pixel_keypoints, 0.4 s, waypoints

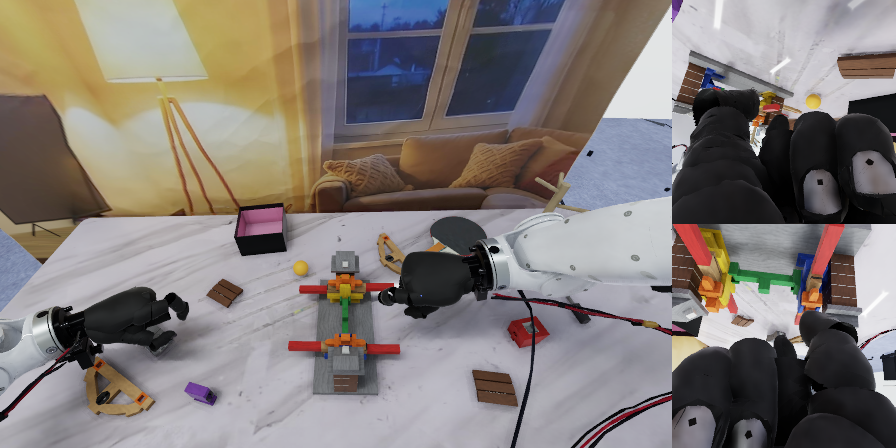R 109 143 498, -35 78 52, 83 51 -21, 18, tips -52 -116 189, -42 -142 197, -50 -116 104, -25 -109 113, -14 -106 107. L -292 187 533, 77 53 36, 31 -80 51, 21, tips -19 123 206, -7 139 205, -23 116 122, -2 109 119, 11 106 112. Camera 619, -2 -72 -69

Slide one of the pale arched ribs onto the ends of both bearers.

R672549471601585498617618488t500500500i500501499l500500500 L181702428270718455251762431t501500500i500499499l500500500
